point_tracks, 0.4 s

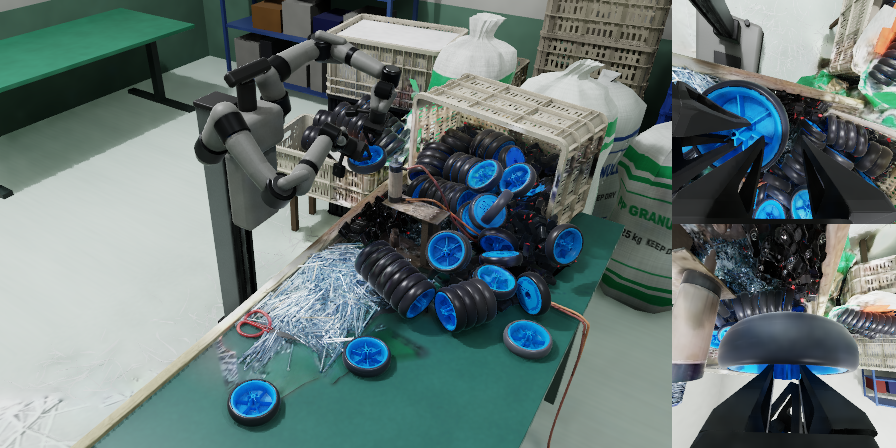R 104 -236 2039, 62 23 75, -65 -39 65, 27. L 129 -295 2059, -10 65 76, 36 -68 63, 43. Camera 1287, 0 -83 -56
0: (345.1, 143.9, 1.949)
1: (370.9, 157.7, 2.024)
2: (361.5, 153.3, 2.055)
10: (378.4, 112.0, 1.968)
11: (376.0, 133.8, 2.079)
12: (370.2, 144.7, 2.039)

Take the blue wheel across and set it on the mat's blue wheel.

0: (345.1, 143.9, 1.949)
1: (368.2, 156.4, 2.033)
2: (364.2, 154.6, 2.046)
10: (374.9, 90.9, 1.985)
11: (379.9, 116.8, 2.085)
12: (374.7, 126.6, 2.041)
